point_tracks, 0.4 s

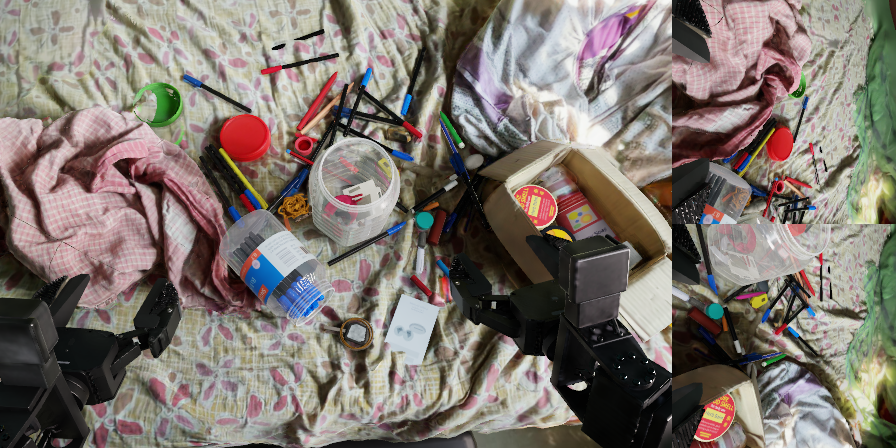R 198 23 626, -20 -54 82, 97 -24 8, 82. L -252 59 594, 3 -59 80, 100 5 0, 82. Camera 753, 0 -32 -95
0: (543.0, 305.9, 0.528)
1: (453.3, 252.0, 0.622)
2: (529.3, 232.5, 0.630)
10: (82.7, 352.8, 0.498)
11: (169.6, 275.1, 0.594)
12: (84.9, 270.4, 0.594)

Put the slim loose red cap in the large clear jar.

0: (533.3, 296.8, 0.533)
1: (455.1, 259.8, 0.637)
2: (500.1, 242.7, 0.645)
